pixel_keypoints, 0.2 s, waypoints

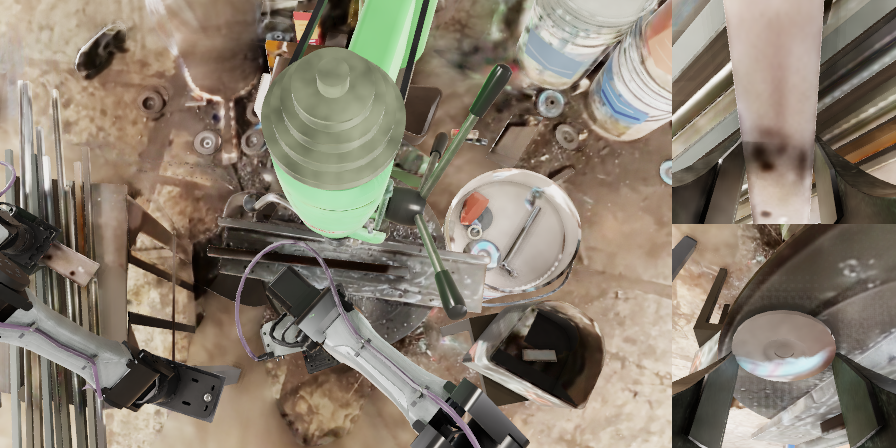R 14 184 937, -3 27 96, -31 -92 25, 76. L -600 57 1065, -28 10 95, 48 -84 24, 50. Camera 965, 0 -26 -96

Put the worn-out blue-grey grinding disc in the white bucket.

R511640503512672507503630497 L193532485214529482206547491
